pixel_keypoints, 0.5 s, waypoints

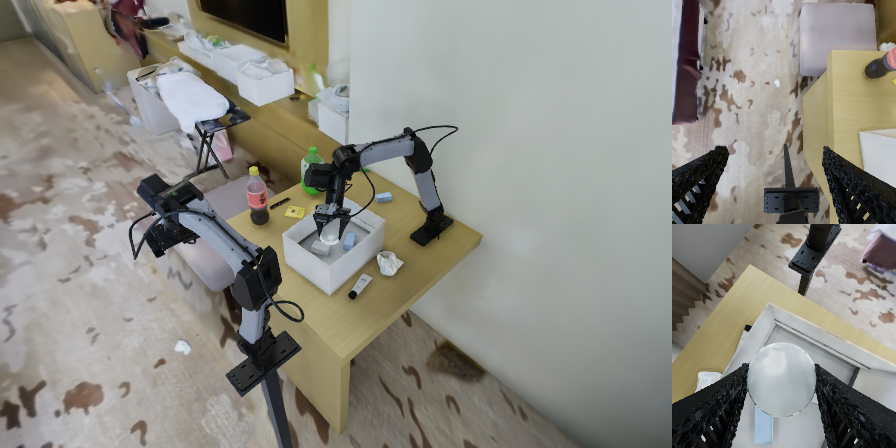R -19 33 1225, -12 98 16, -97 -16 21, 63. L -422 51 1028, -33 41 85, 75 -43 50, 94. Camera 1040, 0 -74 -67

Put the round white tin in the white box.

R495470500502529500479523496 L342501500
